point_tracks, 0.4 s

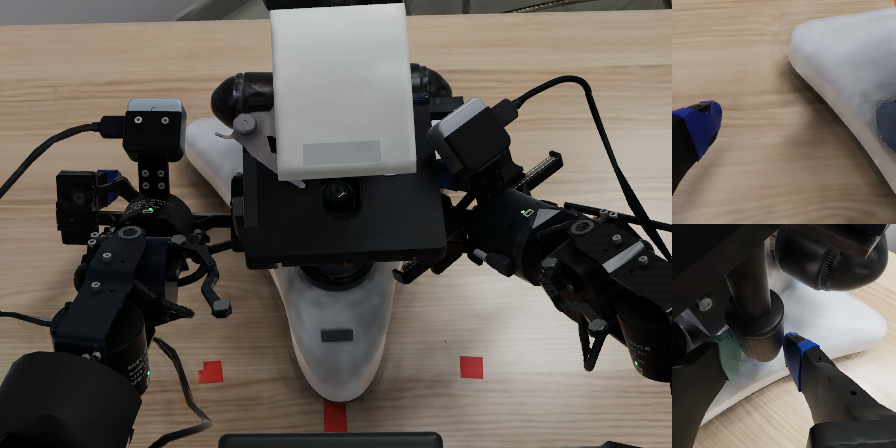R 63 -34 865, -57 -33 76, 77 -55 33, 27. L -136 -35 908, 2 -37 93, 100 3 -1, 99. Camera 818, 0 -52 -85
0: (514.8, 231.8, 0.774)
1: (392.0, 198.0, 0.857)
2: (434.2, 167.5, 0.872)
10: (153.0, 235.3, 0.796)
11: (247.6, 184.9, 0.907)
12: (109.3, 180.8, 0.909)

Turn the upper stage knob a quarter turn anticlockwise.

0: (522.0, 225.4, 0.775)
1: (399.1, 195.1, 0.858)
2: (428.6, 170.6, 0.870)
10: (157.8, 246.8, 0.799)
11: (253.3, 201.5, 0.911)
12: (115.0, 196.4, 0.913)
